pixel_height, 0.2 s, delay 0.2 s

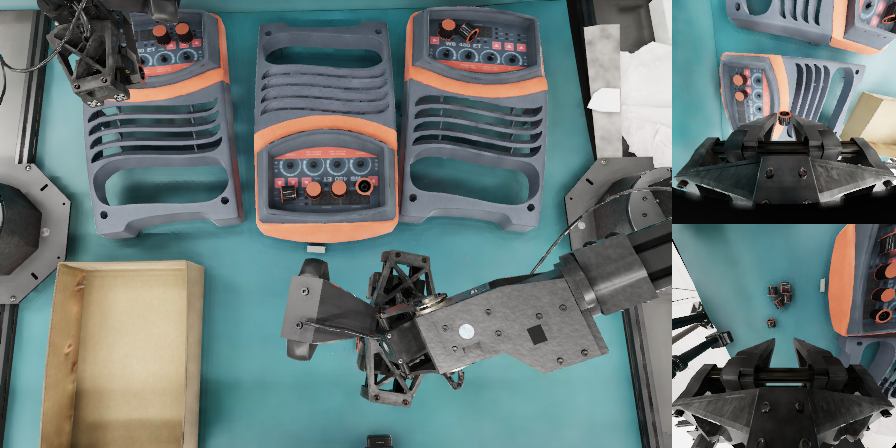R 59 560 -5, -14 99 3, 17 0 99, 31. L -251 529 304, 10 99 1, 20 -1 -98, 20. Camera 675, 1 98 20, 100 -1 0

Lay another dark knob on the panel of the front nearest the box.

R368346082500495499501 L121032151501484499486
